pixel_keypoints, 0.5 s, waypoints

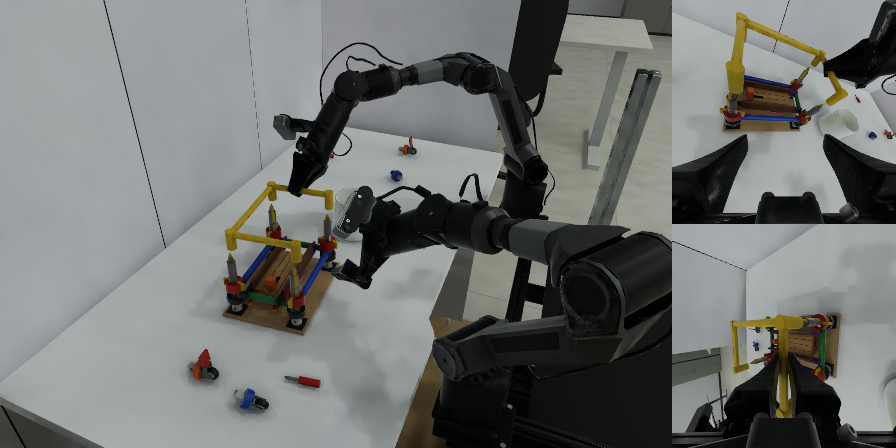R -76 -68 966, -45 89 -10, 22 22 95, 11. L 26 39 856, -55 20 81, 39 -79 46, 98. Camera 643, 0 -84 -55

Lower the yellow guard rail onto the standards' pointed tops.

R488370499457449504460454493 L561515500529492501501581499
